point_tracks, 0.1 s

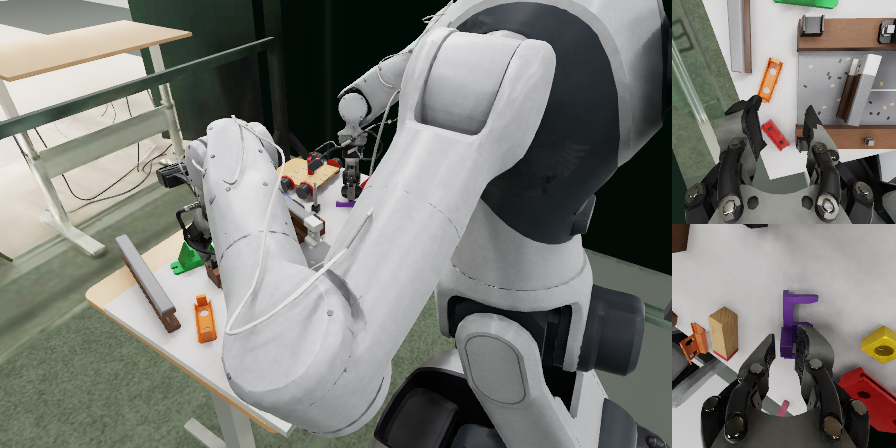R 43 -75 1223, -3 98 20, 4 -20 98, 20. L -216 33 761, -34 47 81, 75 -39 54, 39. Camera 698, 0 -80 -60
0: (352.5, 154.9, 1.199)
1: (351.0, 198.6, 1.203)
2: (351.1, 196.6, 1.243)
10: (221.9, 208.2, 0.664)
11: (228.6, 235.6, 0.777)
12: (198.5, 249.4, 0.746)

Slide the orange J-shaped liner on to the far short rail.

0: (352.5, 155.1, 1.197)
1: (351.1, 199.0, 1.199)
2: (351.2, 196.7, 1.244)
10: (221.9, 208.4, 0.664)
11: (228.6, 235.7, 0.778)
12: (198.4, 249.6, 0.746)
